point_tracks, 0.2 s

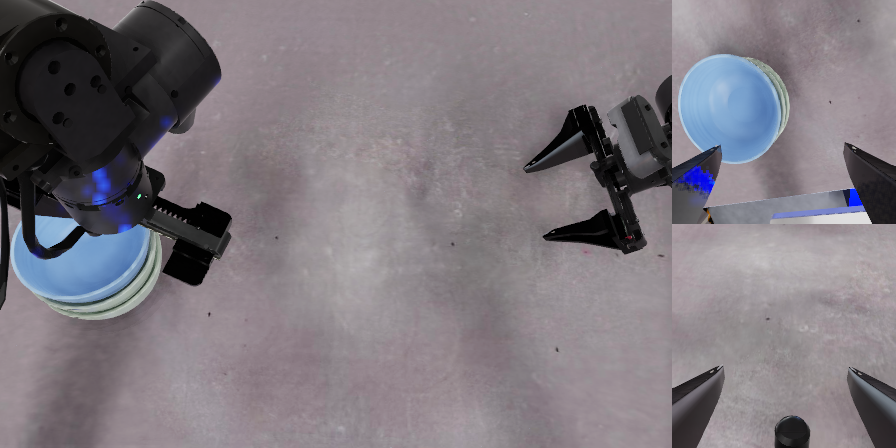R 237 -27 640, -79 34 51, -5 -86 51, 89. L -175 7 471, -19 30 94, 91 41 5, 88. Camera 604, 0 -49 -87
0: (656.4, 157.9, 0.578)
1: (554.8, 241.7, 0.612)
2: (532.6, 162.1, 0.667)
10: (99.0, 180.1, 0.359)
11: (187.8, 258.9, 0.474)
12: (68.9, 206.1, 0.468)

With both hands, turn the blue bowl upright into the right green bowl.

done
